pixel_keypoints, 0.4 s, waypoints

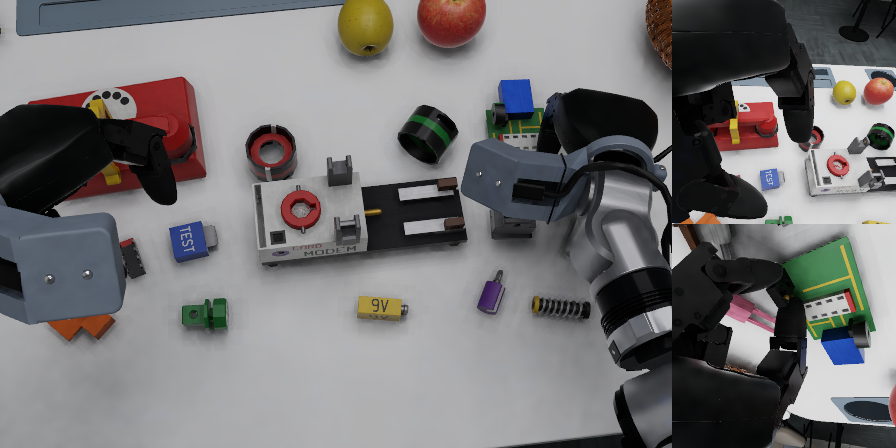R 213 -55 813, -7 35 93, -4 -94 35, 18, tips 5 72 126, 4 97 121, -41 42 60. L -138 5 585, 40 51 76, -51 81 -27, 49, tips 3 -56 120, -2 -119 127, -40 -49 61. Camera 776, 0 -34 -94

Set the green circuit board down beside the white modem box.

R749325443698427455691398446 L447258529434465541498388542
